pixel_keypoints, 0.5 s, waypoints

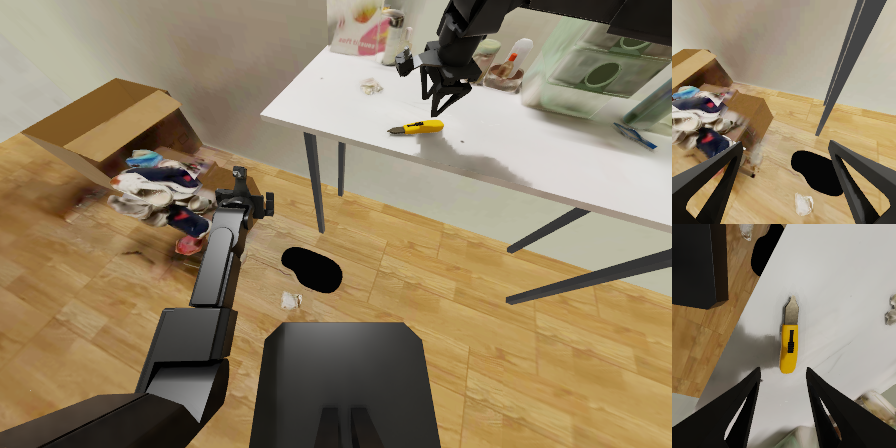R 206 -260 458, -1 38 92, -19 -91 37, 51. L -251 -86 635, -9 -46 88, 99 5 13, 99. Base. Camera 351, 0 -50 -87

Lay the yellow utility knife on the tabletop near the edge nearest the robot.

done
